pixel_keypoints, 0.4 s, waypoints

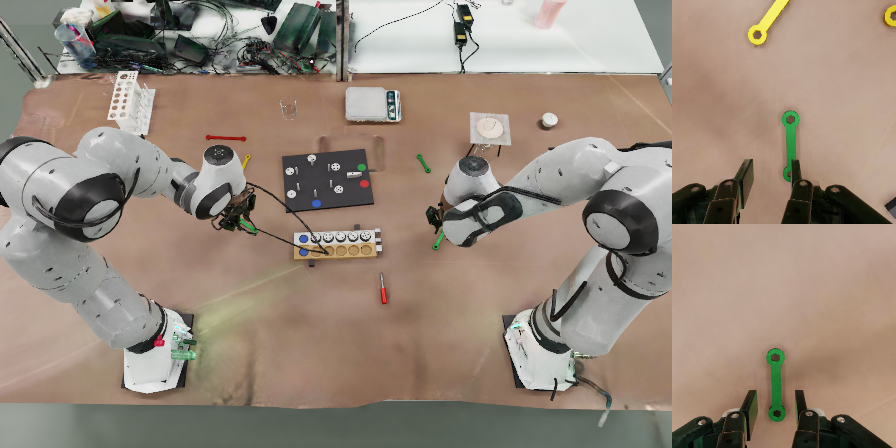R 324 27 1375, 1 46 89, 86 45 -24, 36. L -284 -4 1381, -1 44 90, 58 -73 37, 35. Camera 1286, 0 -45 -89

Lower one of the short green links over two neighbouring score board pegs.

R616485498600508497614519499 L402463510416481510402504508
